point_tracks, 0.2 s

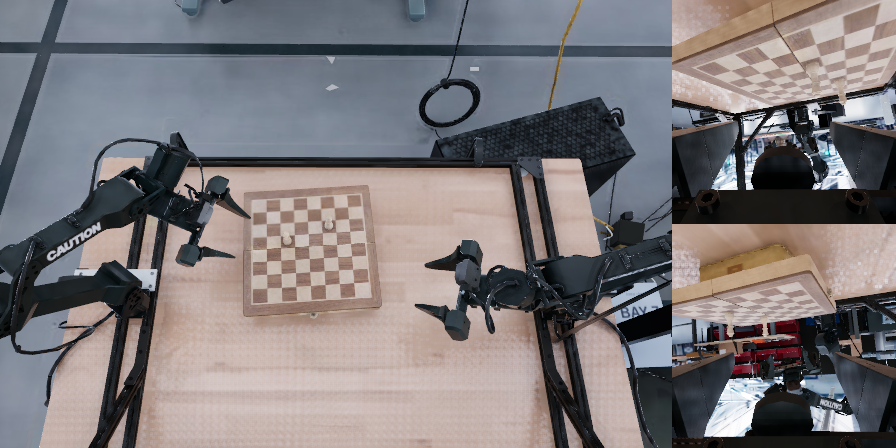R 172 118 915, -85 -1 53, -29 84 -45, 80. L -197 23 957, 82 40 42, 31 -91 27, 80. Camera 1069, 0 -39 -92
0: (490.8, 291.7, 0.852)
1: (431.9, 262.9, 0.938)
2: (420.8, 310.5, 0.893)
10: (179.3, 211.1, 0.907)
11: (245.9, 212.8, 0.971)
12: (227.7, 259.3, 0.944)

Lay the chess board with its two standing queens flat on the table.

0: (473.9, 294.1, 0.847)
1: (423.3, 266.4, 0.949)
2: (407.2, 311.9, 0.905)
10: (188.0, 195.3, 0.915)
11: (250.3, 202.7, 0.992)
12: (228.7, 246.6, 0.967)
